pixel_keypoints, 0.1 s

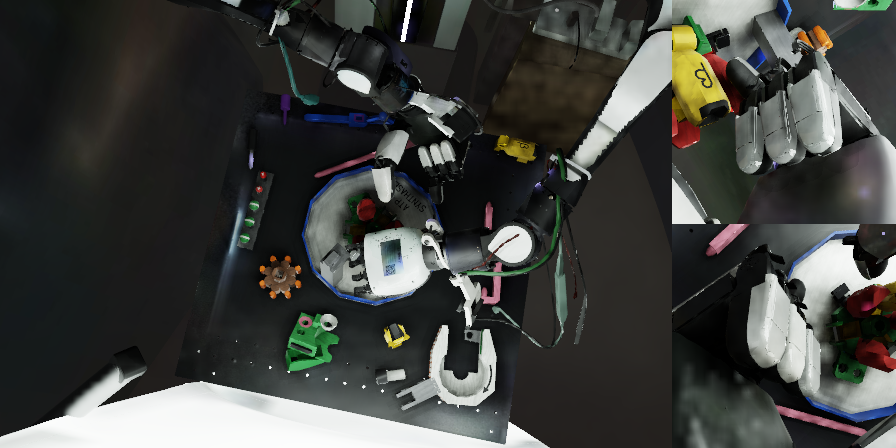R 120 -45 1109, -23 94 26, -73 1 -68, 90, tips 13 131 73, 16 14 81, 16 74 8, 35 72 0, 52 73 -14. L 79 49 1148, -20 -33 92, -95 31 -9, 42, tips 33 -103 70, 30 -35 71, 21 -72 11, 36 -69 -3, 50 -67 -14. Camera 1182, 0 -25 -97

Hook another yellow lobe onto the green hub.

R601339500604456502554454498t500500500i500500500 L576611493537573495571557495i500500500
